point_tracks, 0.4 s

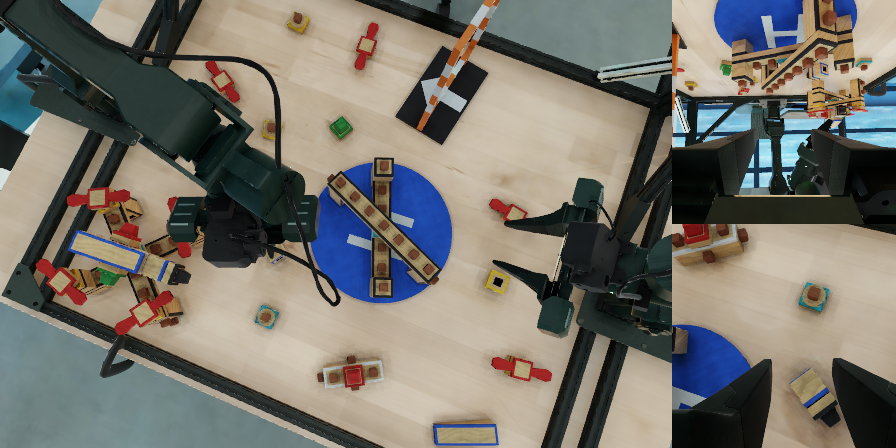R -107 36 607, 10 63 77, -99 1 13, 31. L 223 27 566, -80 -20 57, -34 92 -16, 49. Camera 766, -1 -15 -99
0: (234.3, 190.5, 0.515)
1: (276.7, 250.3, 0.604)
2: (240.7, 250.2, 0.610)
10: (616.4, 268.7, 0.498)
11: (500.7, 270.3, 0.560)
12: (515.8, 220.2, 0.571)

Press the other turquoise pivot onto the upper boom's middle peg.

0: (271.7, 258.8, 0.578)
1: (282.8, 306.6, 0.671)
2: (252.8, 293.8, 0.675)
10: (629.0, 270.4, 0.504)
11: (513.1, 276.2, 0.562)
12: (524.9, 224.6, 0.573)
